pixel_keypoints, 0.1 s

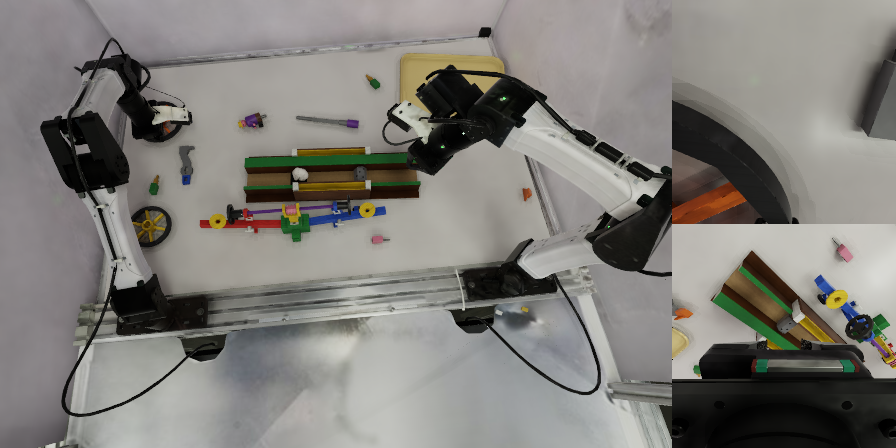R 164 -132 759, -29 14 95, -67 67 -31, 31. L -483 -236 1022, 0 36 93, 25 90 -35, 9. Camera 885, -2 -36 -93

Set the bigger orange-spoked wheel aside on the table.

R614372500588391501571416499 L303328498326375499325366496
